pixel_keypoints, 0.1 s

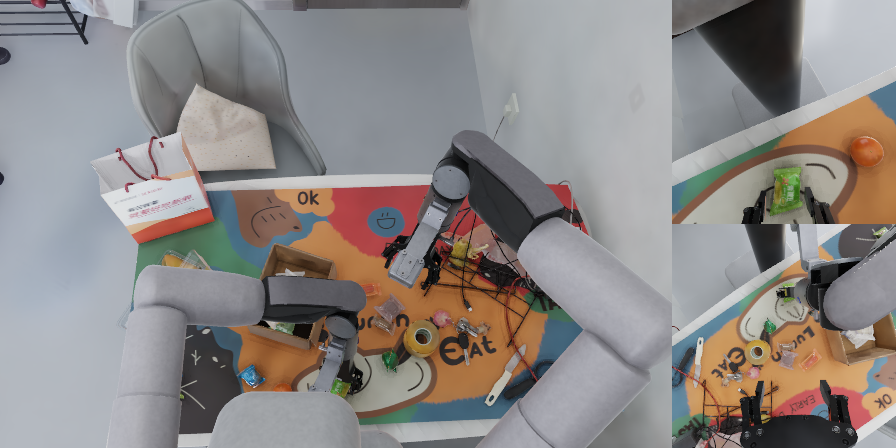R 133 89 988, -19 65 73, -85 -49 21, 70. L 9 348 1151, -3 72 70, -93 -27 24, 49. Camera 1237, 1 -42 -91

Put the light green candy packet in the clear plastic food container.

R592509500593591500549553501 L506700509487735509520753508
